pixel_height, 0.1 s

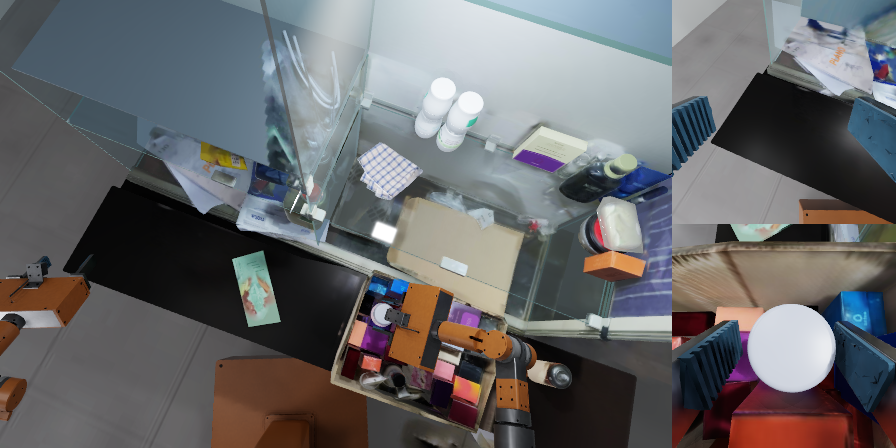R 110 894 26, -53 82 19, 32 -1 95, 58. L -563 793 130, -2 67 74, 100 0 3, 88. Base. Camera 1069, 0 97 26, 100 0 0

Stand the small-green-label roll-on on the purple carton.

R385315202500500500499 L067263276500500500500 B500500500
